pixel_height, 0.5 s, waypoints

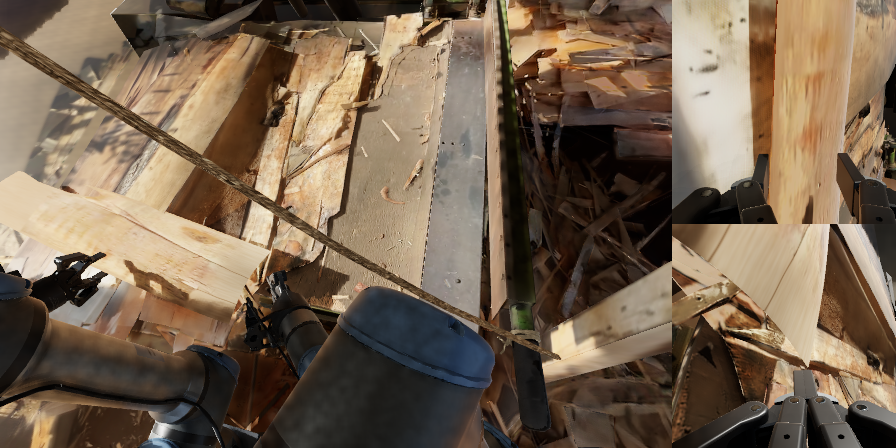R -233 702 288, -50 47 73, 6 -82 56, 0. L -693 710 355, 30 54 79, 18 -84 50, 48. Camera 861, -10 85 52, 99 12 0

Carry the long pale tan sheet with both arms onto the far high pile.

R278291150490490480499 L102265148481500507499
